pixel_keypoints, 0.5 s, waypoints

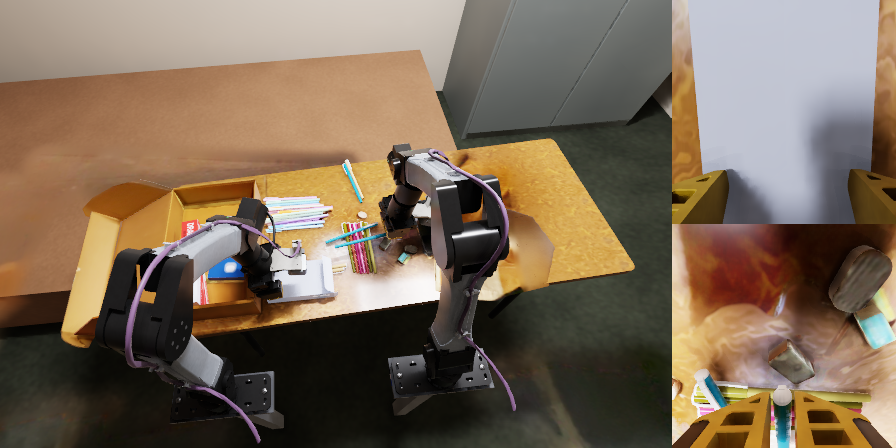R 137 19 930, -14 59 80, 26 80 -54, 8. L -137 130 882, 33 49 81, 9 84 -54, 60. Camera 854, -2 -53 -85

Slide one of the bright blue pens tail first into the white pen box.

R574518451561551459563562463 L418552503443608501443559505
